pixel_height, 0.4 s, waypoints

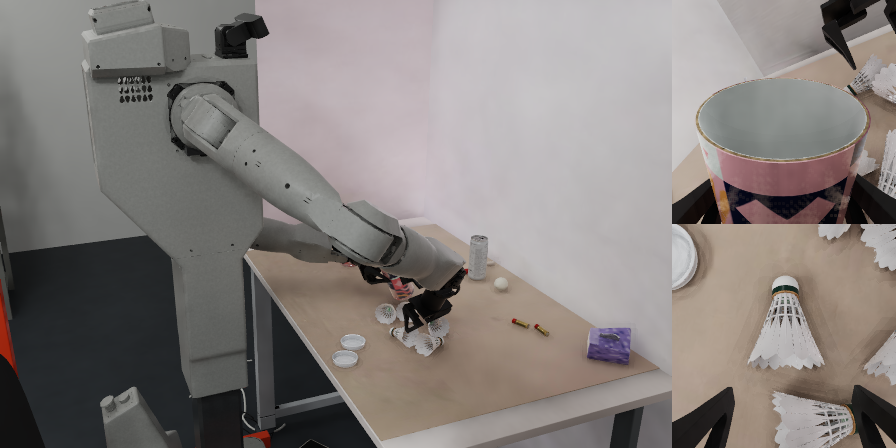R 215 868 1612, -29 88 37, 78 -1 62, 73. L 171 831 1865, 70 5 -71, -64 48 -60, 67. Camera 941, 0 34 94, 100 0 0

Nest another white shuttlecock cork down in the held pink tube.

R410335031500499502499 L394272110500500500493
